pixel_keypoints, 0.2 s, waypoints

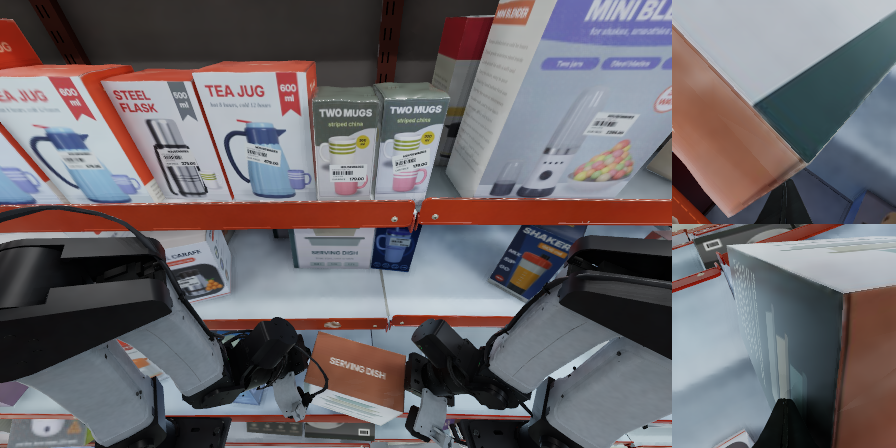R 159 355 555, -39 55 74, -88 -47 -11, 0. L -68 300 572, 49 27 83, -79 54 29, 0. Camera 883, -1 -77 -64

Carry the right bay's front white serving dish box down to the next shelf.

R596713512560722510552717507 L447712496484705480490700477
